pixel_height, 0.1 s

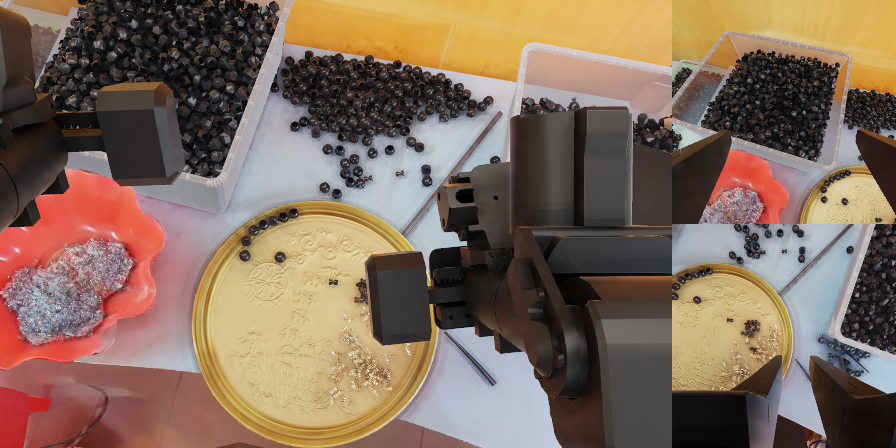R 114 433 113, -3 93 37, 99 -1 10, 18. L -197 342 218, -4 65 76, 100 1 5, 86. Camera 657, 0 94 34, 100 0 0

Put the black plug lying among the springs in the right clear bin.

R442276184498503501501 L071108316500500500500
